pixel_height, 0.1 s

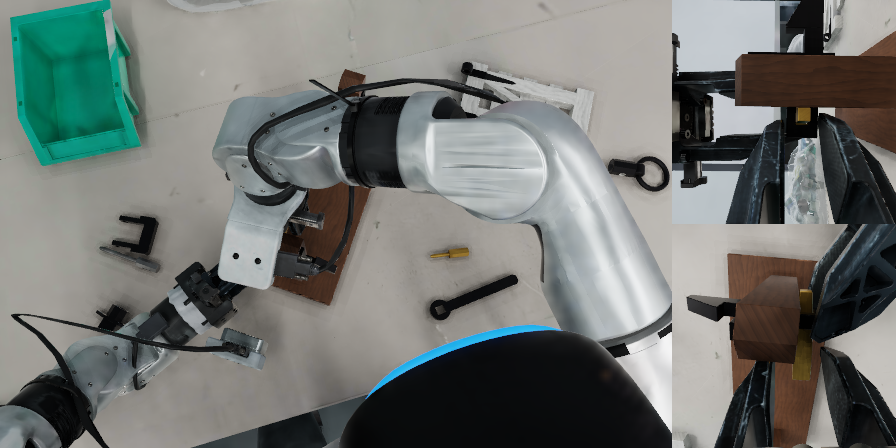R -54 574 166, 3 99 -10, -97 6 24, 25. L -73 583 145, 76 0 65, 1 100 -1, 16. Camera 675, 0 96 28, 100 0 0

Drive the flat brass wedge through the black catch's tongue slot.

R284211126501502501501 L267247092500501501516
